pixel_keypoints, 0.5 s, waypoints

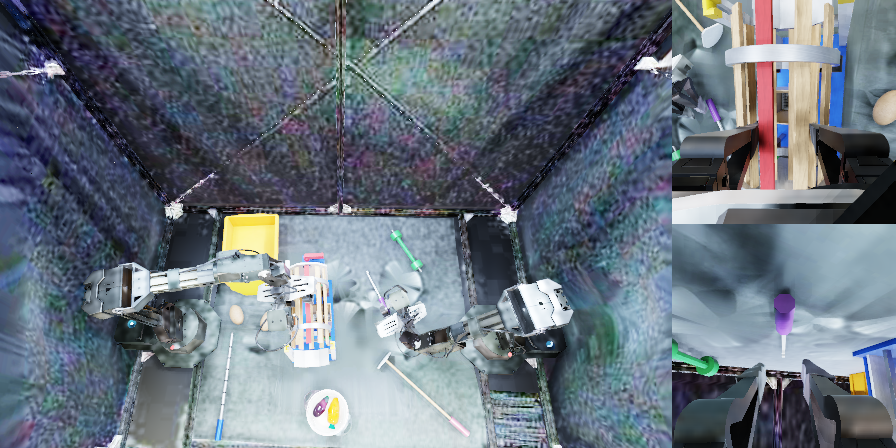R 156 243 1191, -31 -34 89, -91 38 -17, 27. L -89 210 1035, 31 56 77, -95 19 25, 43. Camera 1236, -1 -45 -89

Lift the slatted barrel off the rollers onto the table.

R569651500558612501543624499 L439576386456611392464609402
